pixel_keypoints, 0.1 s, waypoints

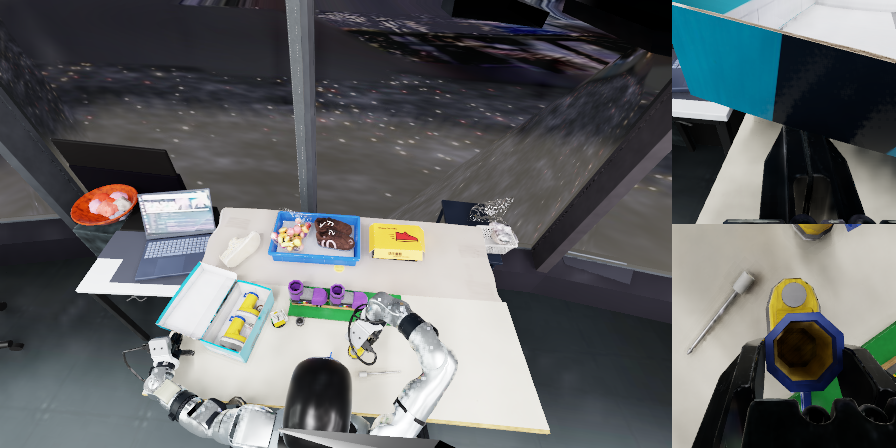R 76 338 873, -24 74 63, -72 -57 40, 41. L -502 341 947, -8 -61 79, 100 -4 7, 0. Camera 1019, 3 -67 -74

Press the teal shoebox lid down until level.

R552637509535660535533651519 L317705440344648444338647447
